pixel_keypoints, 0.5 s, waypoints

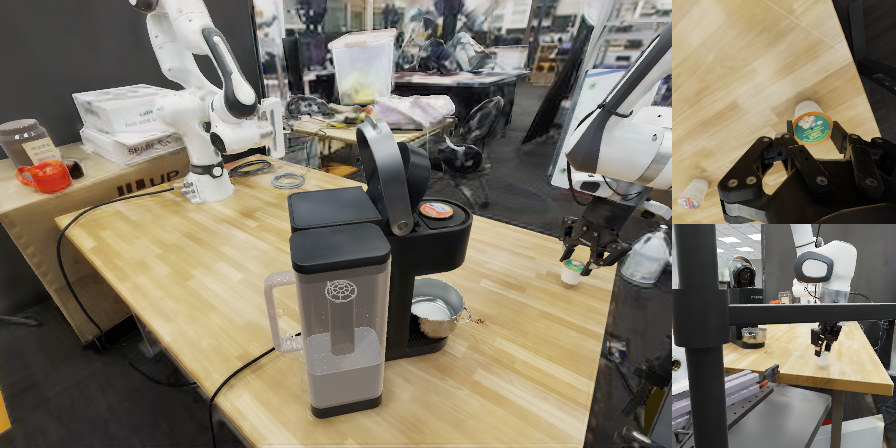R 553 95 748, -15 88 46, 29 48 -83, 50. Camera 527, -3 -87 -50

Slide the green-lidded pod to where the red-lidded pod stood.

R767498504735561478747573522
